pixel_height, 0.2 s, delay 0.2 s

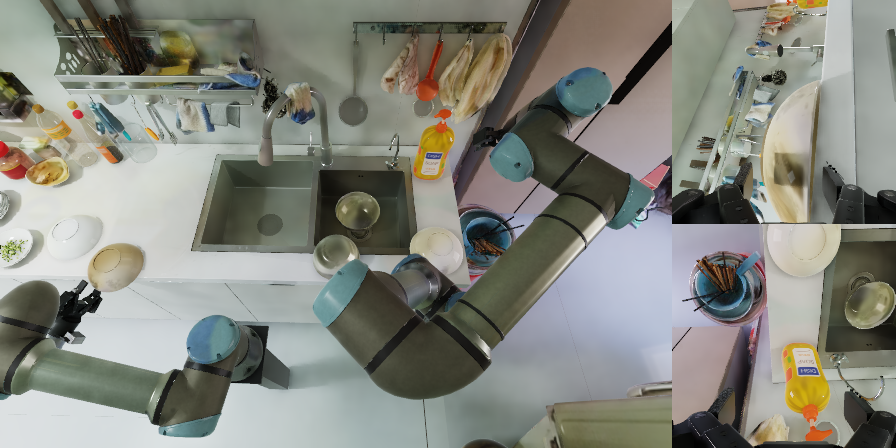R 386 641 581, 0 90 44, -100 -3 5, 88. L -802 1030 371, 55 -28 79, 16 96 22, 59. Camera 1229, -1 87 50, 100 2 0

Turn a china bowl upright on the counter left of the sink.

L089281223500500501472
